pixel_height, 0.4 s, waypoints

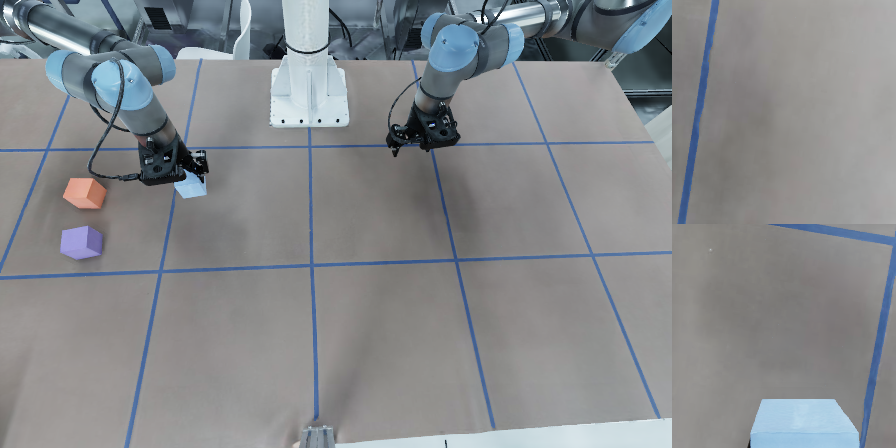R -341 704 437, 0 100 1, -98 0 -21, 57. L 233 675 527, 0 100 1, -98 0 -21, 87. Camera 821, 5 91 42, 100 -5 0

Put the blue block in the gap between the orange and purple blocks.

R108194119500500500459 L410152146500500500501
